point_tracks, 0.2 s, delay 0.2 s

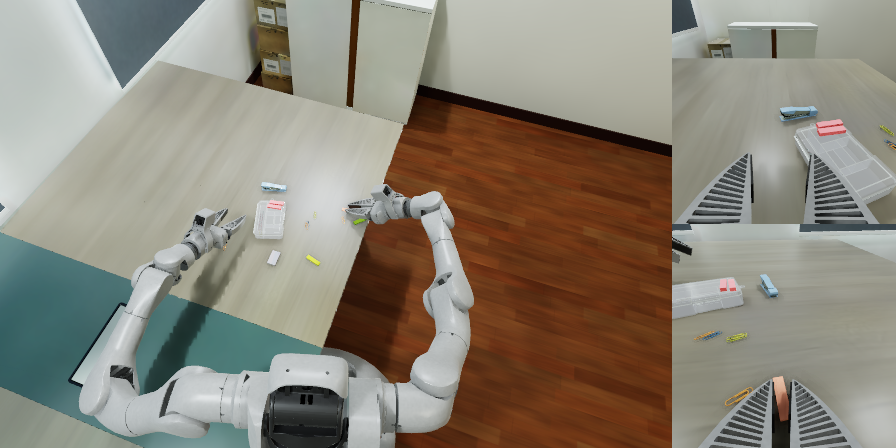R 52 -55 1487, -75 -1 66, 44 -75 49, 17. L -341 -28 1380, 31 -43 85, 93 32 -18, 61. Camera 1244, 2 -53 -85
0: (377.6, 208.2, 1.407)
1: (348.3, 212.5, 1.478)
2: (352.6, 205.0, 1.496)
10: (213.9, 231.3, 1.278)
11: (244.8, 219.3, 1.373)
12: (223.6, 211.7, 1.387)

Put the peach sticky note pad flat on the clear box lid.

0: (377.5, 208.9, 1.409)
1: (349.0, 211.9, 1.483)
2: (351.8, 207.1, 1.494)
